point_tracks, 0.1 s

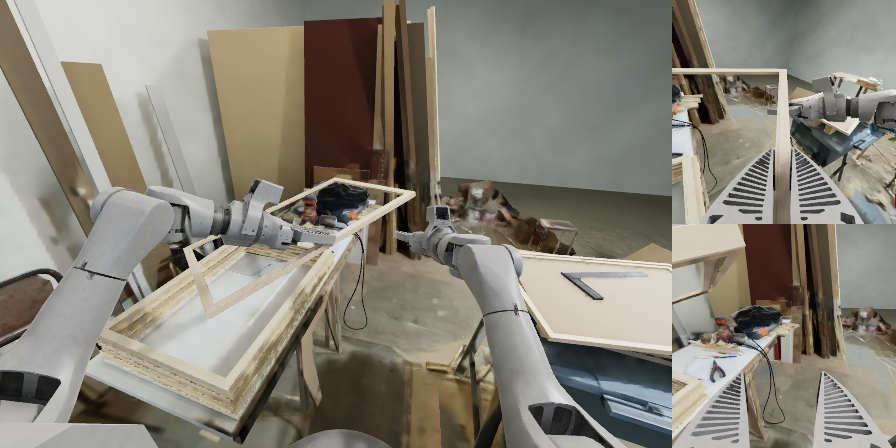R 246 33 866, -5 -8 100, 100 3 5, 94. L -22 32 657, 79 16 59, 55 23 -80, 21. Base. Camera 574, 1 -89 -45
0: (427.5, 239.7, 0.746)
1: (395.3, 234.0, 0.863)
2: (430.5, 235.0, 0.869)
10: (281.9, 230.1, 0.586)
11: (331.5, 239.4, 0.640)
12: (322.7, 234.9, 0.673)
base: (0.000, 0.000, 0.000)

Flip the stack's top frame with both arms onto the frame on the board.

0: (440.8, 235.9, 0.727)
1: (405.3, 226.4, 0.838)
2: (438.2, 229.3, 0.852)
10: (286.1, 215.5, 0.572)
11: (337.1, 225.1, 0.622)
12: (333.2, 223.5, 0.639)
